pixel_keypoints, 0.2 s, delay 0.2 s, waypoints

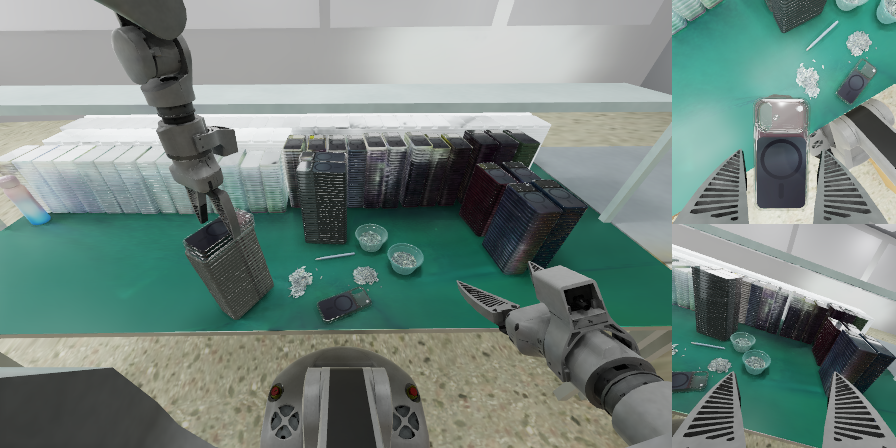R 298 100 506, 3 -27 96, 95 -29 -11, 119. L -268 3 620, 1 78 63, 86 31 -40, 97. Base. Camera 688, 0 -78 -63

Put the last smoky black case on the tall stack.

R703637500 L366433499403515496365489501 B499500500
